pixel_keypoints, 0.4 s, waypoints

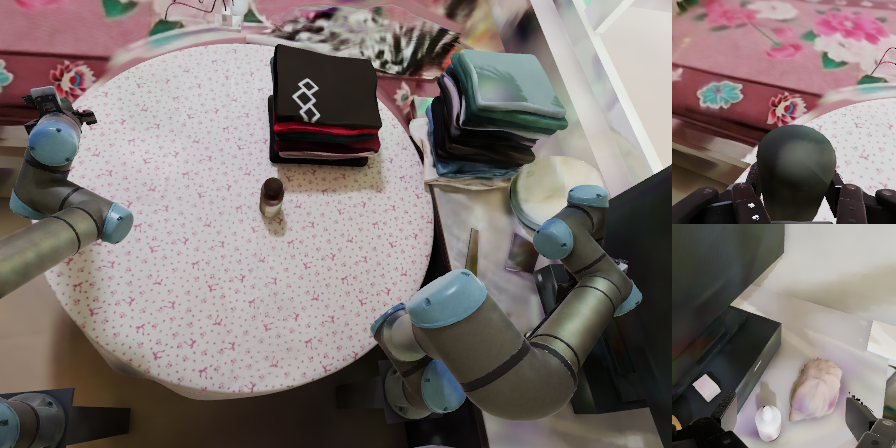R 602 209 1010, 20 87 44, -84 39 -38, 87. L -660 -260 991, -46 -38 80, 88 -31 36, 53. Camera 1128, 21 -41 -89

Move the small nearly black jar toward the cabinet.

R744566500755610501726642498 L277389553294371547283381573
